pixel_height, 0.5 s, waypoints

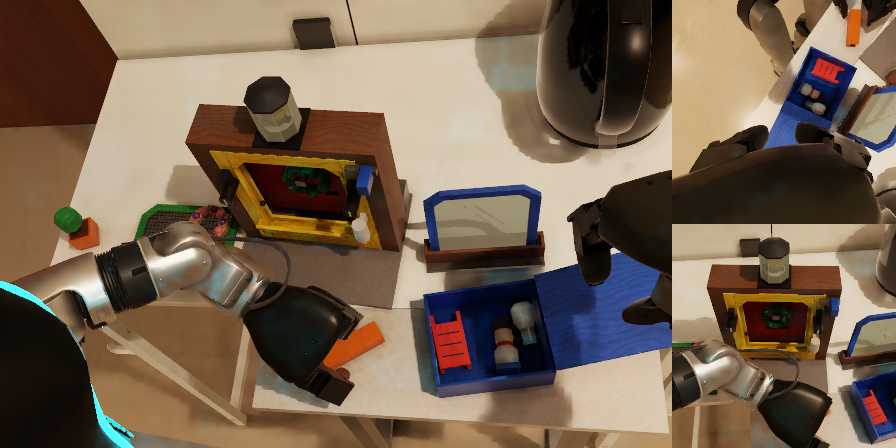R 118 521 209, -30 93 -19, -49 2 87, 26, tips -30 66 127, -27 99 122, -56 44 54. L -145 689 225, 21 97 14, 55 0 -83, 36, tips 8 63 132, 4 105 135, 43 41 59. Camera 708, -17 86 48, 98 20 0

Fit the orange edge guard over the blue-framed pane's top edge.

R614291187500500500507t500500500i500499500m500500500 L331360014500500500464t499510498i498493498
